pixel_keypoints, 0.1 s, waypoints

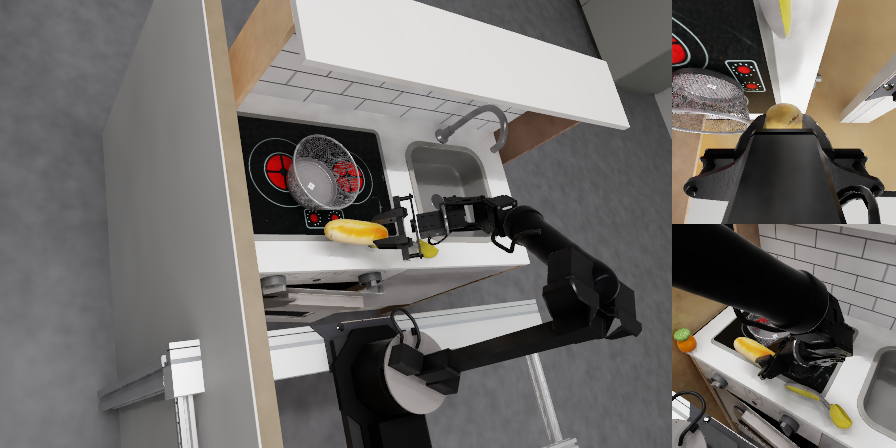R 67 12 827, -97 18 16, 13 95 -29, 29. Camera 697, 52 -34 -79

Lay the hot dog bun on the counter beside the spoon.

R608508520530521511531539521
